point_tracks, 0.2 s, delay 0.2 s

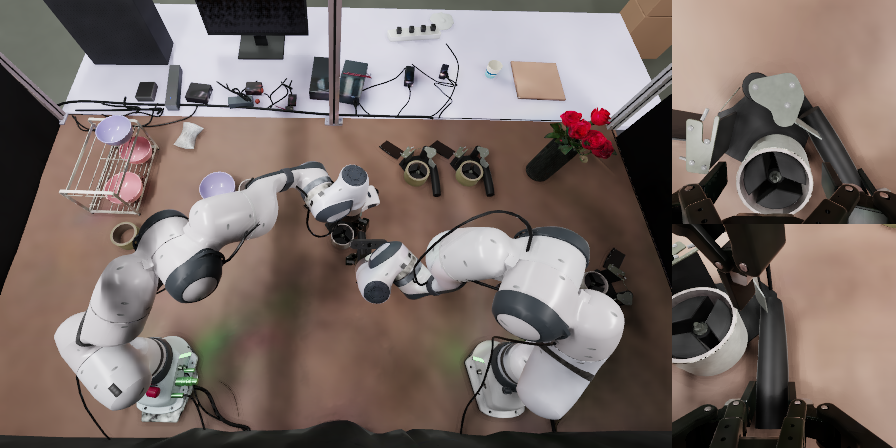R 99 110 1209, -2 -20 98, 100 0 2, 32. L 40 5 1192, -2 38 92, 88 44 -16, 88. Camera 1182, 1 -38 -92
0: (366.7, 264.7, 1.092)
1: (355.9, 254.1, 1.209)
2: (370.3, 254.0, 1.210)
10: (348.9, 211.5, 1.081)
11: (360.5, 232.1, 1.183)
12: (333.9, 218.9, 1.201)

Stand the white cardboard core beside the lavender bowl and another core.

0: (366.9, 264.8, 1.091)
1: (360.5, 254.2, 1.209)
2: (366.1, 254.2, 1.209)
10: (348.3, 212.8, 1.094)
11: (359.9, 233.1, 1.196)
12: (333.6, 220.2, 1.214)
